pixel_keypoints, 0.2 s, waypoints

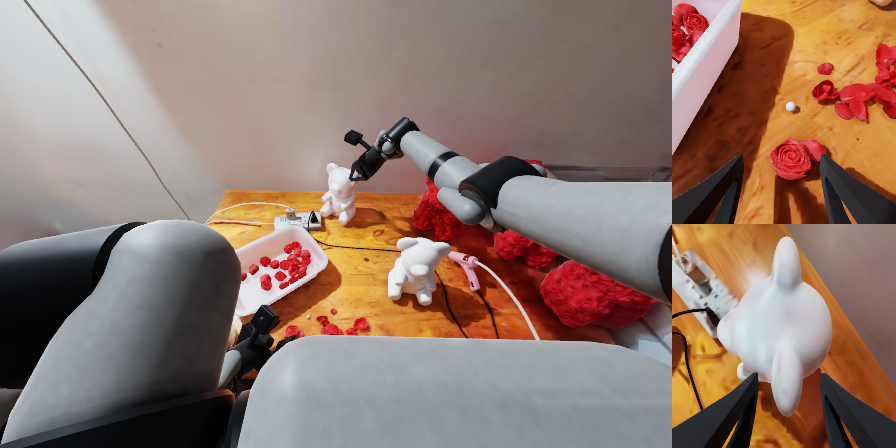R 66 -165 755, -50 32 80, 53 -61 58, 44. L -127 261 549, 51 -6 86, 78 46 -43, 53. Base. Camera 621, 1 -69 -72

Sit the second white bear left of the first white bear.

R543396499516433503523421495 L406702500460676497437643503 B500500500
